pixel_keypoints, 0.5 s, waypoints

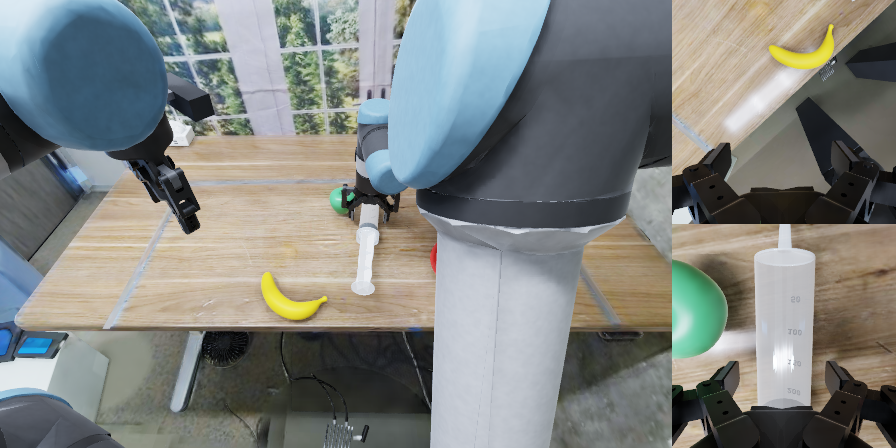R 84 -18 826, 1 68 73, 99 9 -10, 74. L -227 -18 453, 0 70 72, 73 49 -48, 85. Camera 628, -2 -68 -73

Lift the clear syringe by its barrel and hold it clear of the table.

R536436501522489498544492503 L314384516369502550346471505
